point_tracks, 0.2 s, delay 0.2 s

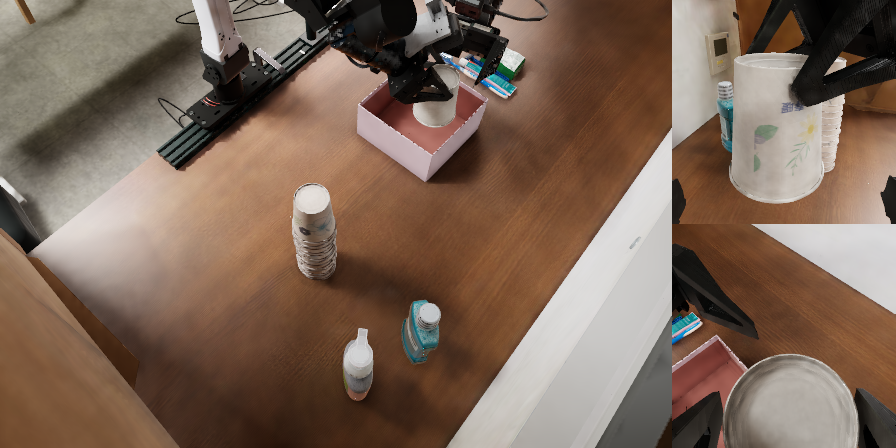R 164 -226 772, 80 21 55, 7 89 -45, 60. L 194 -263 835, -45 80 -40, -89 -41 18, 95. Camera 871, 0 -46 -89
0: (383.2, 48.0, 0.705)
1: (436.7, 60.5, 0.790)
2: (445.3, 99.6, 0.754)
10: (474.3, 22.9, 0.883)
11: (418.9, 56.6, 0.846)
12: (482.9, 80.4, 0.824)

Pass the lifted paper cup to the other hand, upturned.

0: (390.9, 26.4, 0.716)
1: (443.9, 43.6, 0.799)
2: (450.9, 78.5, 0.765)
10: (474.3, 22.9, 0.883)
11: (418.9, 56.5, 0.846)
12: (482.9, 80.4, 0.824)
